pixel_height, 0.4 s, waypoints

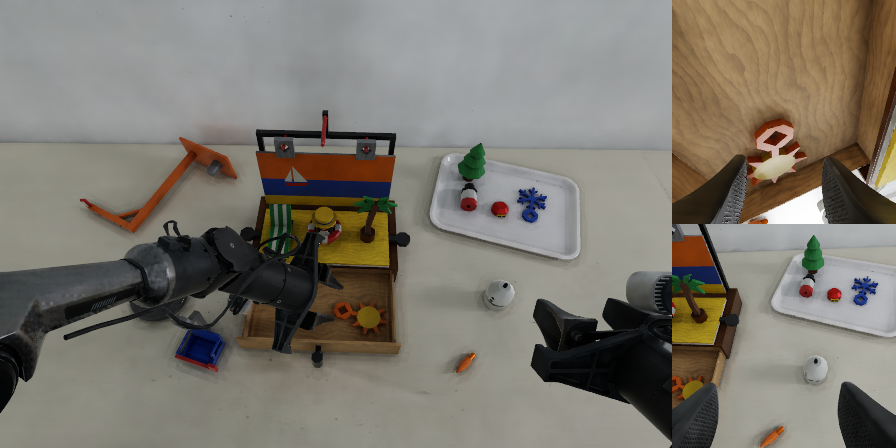R 229 365 157, -9 59 80, 99 9 5, 64. L -12 575 269, 56 81 16, 27 -37 89, 42. Camera 628, 0 81 58, 100 0 0

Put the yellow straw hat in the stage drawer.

R448214254478503497499 L254278148523531526501
